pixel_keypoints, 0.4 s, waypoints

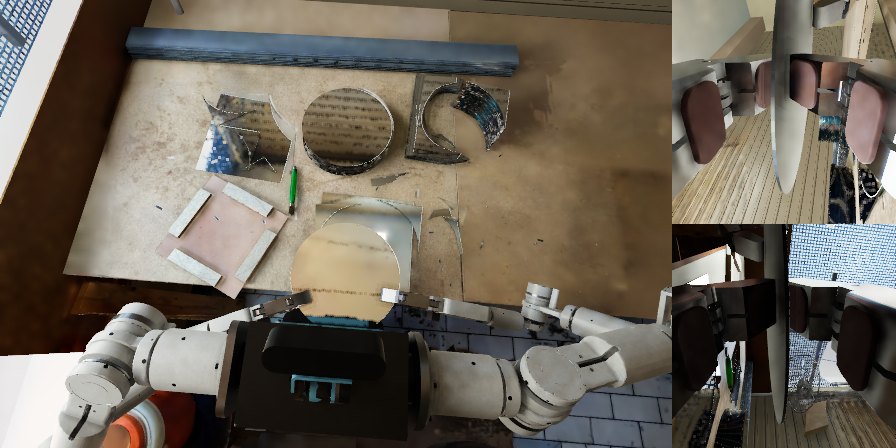R 126 196 958, -98 -21 -6, 11 -23 -97, 16. L -70 202 961, 92 -34 -17, 23 15 96, 15. Camera 1088, 1 -31 -95

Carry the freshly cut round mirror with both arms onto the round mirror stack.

R540566503497559486499557495 L390595475430570478426570486
